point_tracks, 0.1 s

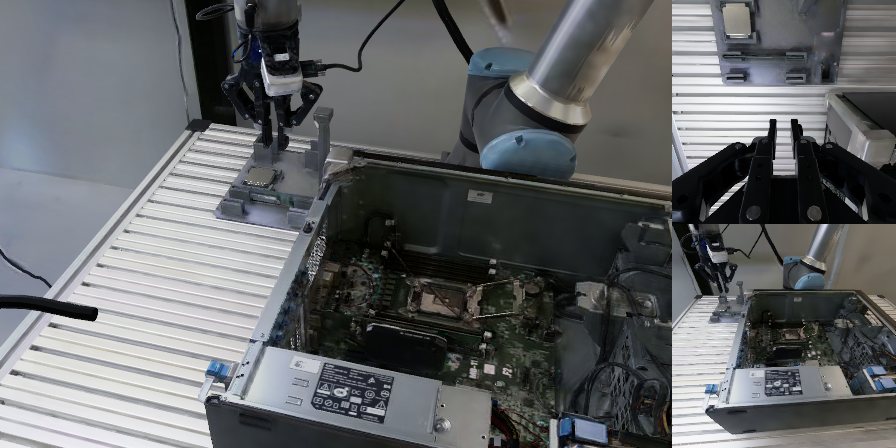R -84 -117 881, 0 77 63, 97 16 -19, 18. Camera 639, 0 -77 -63
0: (269.9, 56.8, 0.806)
1: (262.2, 136.9, 0.885)
2: (288.2, 140.6, 0.878)

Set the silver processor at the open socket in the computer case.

0: (250.3, 81.5, 0.911)
1: (245.2, 151.1, 0.991)
2: (268.4, 154.5, 0.984)
